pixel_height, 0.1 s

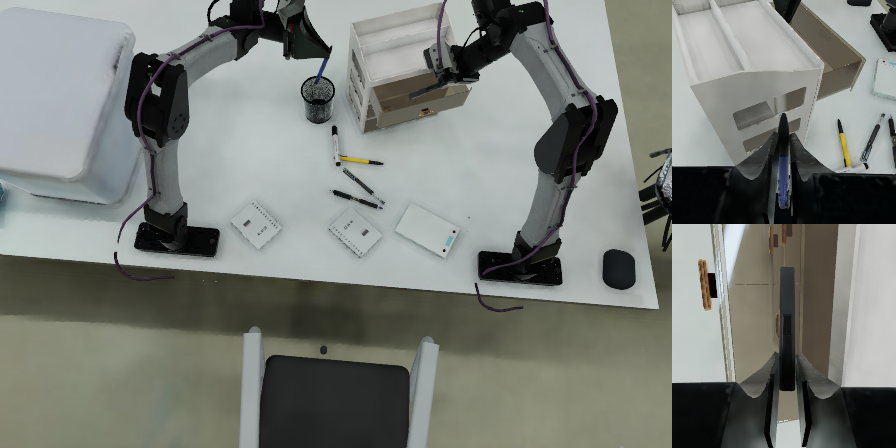R 265 832 666, -60 80 6, -28 -28 92, 13. L -11 787 716, 98 9 -18, -18 -1 -98, 8. Camera 1036, 2 94 35, 100 -2 0

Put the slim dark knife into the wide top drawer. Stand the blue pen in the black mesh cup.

R443081208504500502487 L325051249500500500492
